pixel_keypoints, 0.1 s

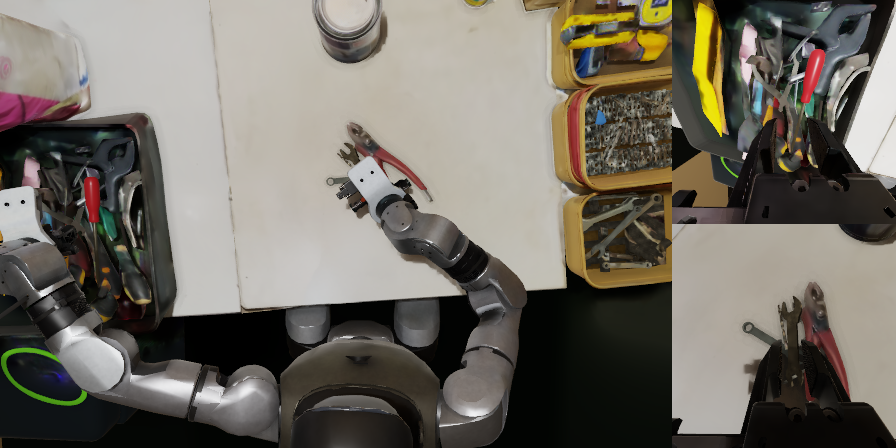R 50 -88 833, -33 -57 75, 80 -59 -11, 20. L -436 11 737, -17 -24 95, 97 -19 12, 32. Camera 874, -6 9 -99

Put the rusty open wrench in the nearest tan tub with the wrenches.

R555478506520432505535415506 L192545500245506500208516500
